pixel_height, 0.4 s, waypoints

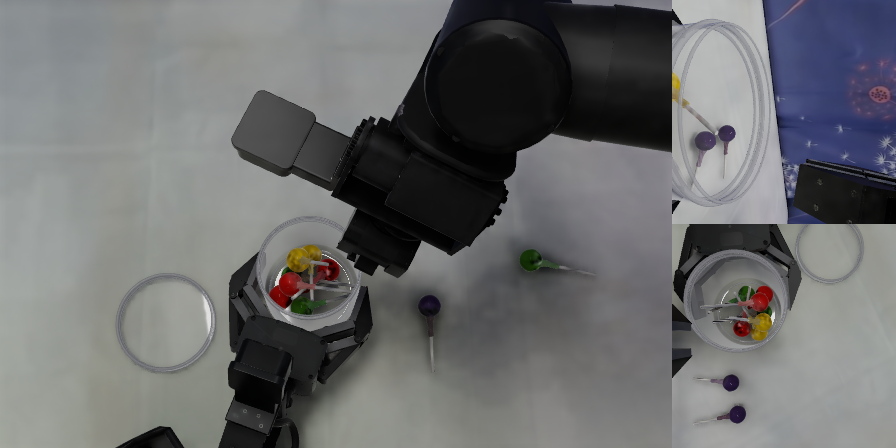R 30 707 200, -12 99 7, 42 -2 91, 14. L -20 811 201, 32 18 93, 94 0 -33, 99. Camera 862, 0 96 29, 100 0 0

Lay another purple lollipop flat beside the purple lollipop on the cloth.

R414233128513504526501 L316267051500500500481
